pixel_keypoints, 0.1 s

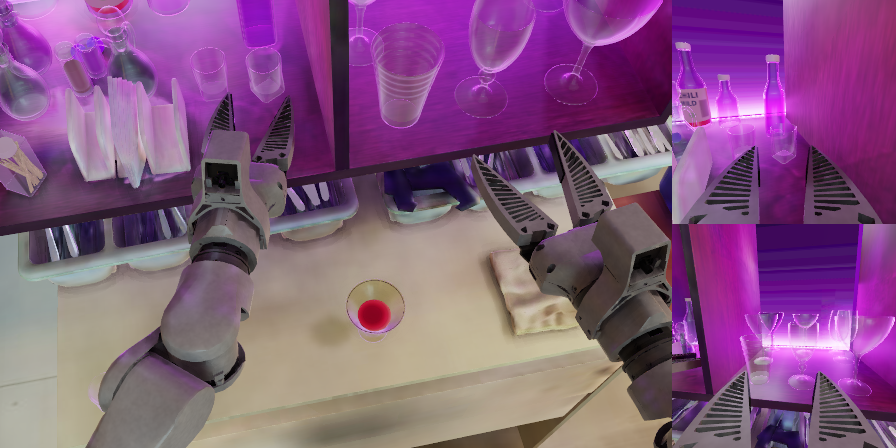R 200 -74 751, -33 -76 56, 94 -29 17, 86. L -97 -145 847, 7 -75 66, 100 7 -4, 63. Camera 985, 0 -51 -86

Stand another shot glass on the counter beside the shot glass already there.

R738526500636421500725380501 L413392533461299529393292529
